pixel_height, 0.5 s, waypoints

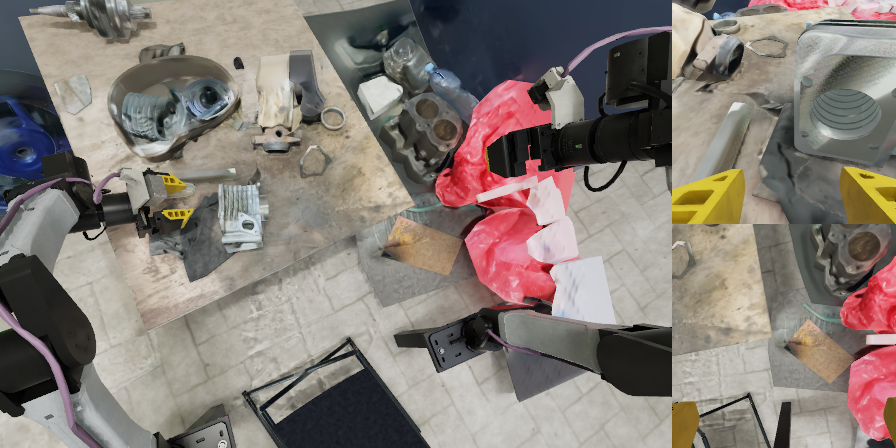R 363 433 292, -17 90 40, 95 3 32, 94. L -196 655 265, 86 34 37, 38 4 -92, 49. Camera 732, 15 93 33, 99 -16 0

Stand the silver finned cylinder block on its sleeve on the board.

L185200078499500496499
